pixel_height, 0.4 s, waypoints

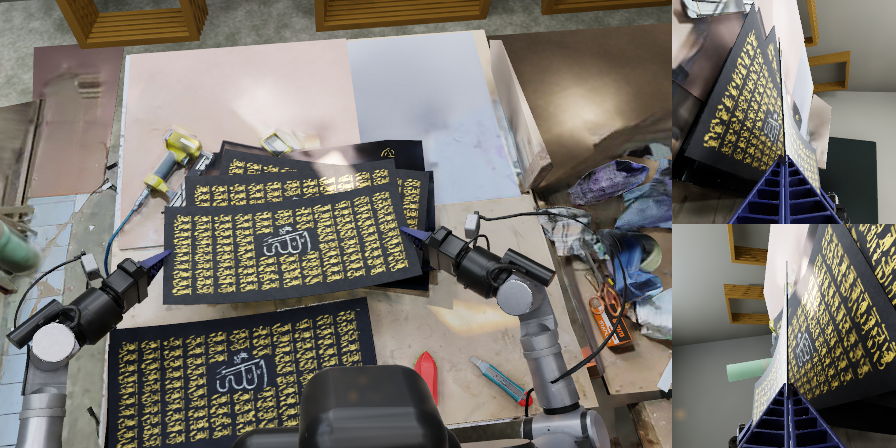R 157 1035 433, -69 29 66, 22 96 -19, 3. L -355 1014 369, 49 34 81, 23 -94 25, 3. Camera 1201, 0 92 40, 100 0 0

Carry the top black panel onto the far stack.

R406213150500500500497 L176236168500500500497
